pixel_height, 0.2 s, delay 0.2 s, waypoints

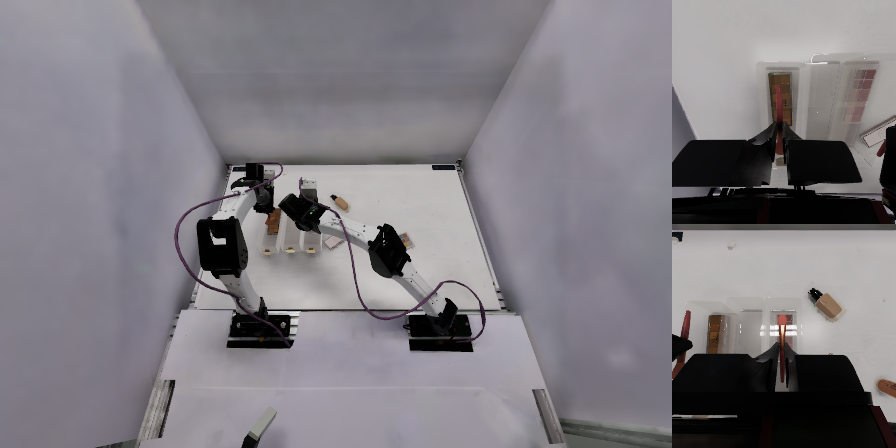R -117 848 606, 1 53 85, 100 -1 -1, 8. L -285 860 618, 1 88 48, 100 0 -2, 9. Camera 966, -2 84 54, 100 2 0

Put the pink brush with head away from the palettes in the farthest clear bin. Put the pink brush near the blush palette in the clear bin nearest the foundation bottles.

R310215069500501500492 L269210105499500500491
